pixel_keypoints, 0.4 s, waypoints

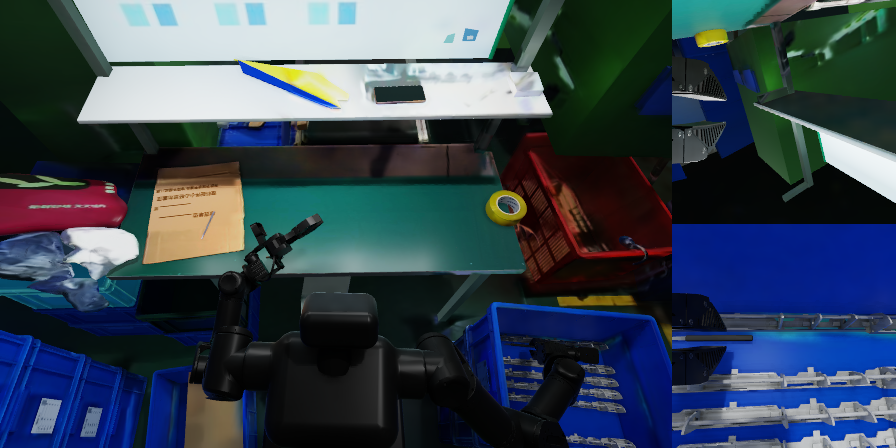R 731 458 1330, 20 22 95, -9 97 -21, 16. L -59 -13 1145, 83 -56 -2, -14 -18 -97, 24. Camera 1182, 0 -51 -86

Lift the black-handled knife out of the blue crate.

R701688547691677542691688543 L450525500480492496483496504
